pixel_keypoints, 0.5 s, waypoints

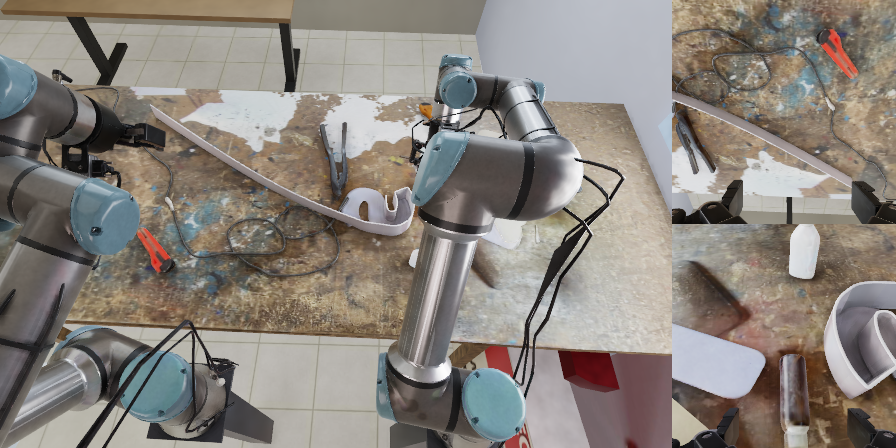R 272 -123 1145, -6 87 50, -99 -13 10, 88. L -360 -143 746, 4 2 100, -100 -2 4, 88. Camera 993, 0 -50 -86

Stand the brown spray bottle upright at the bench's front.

R604372503616438502577432502
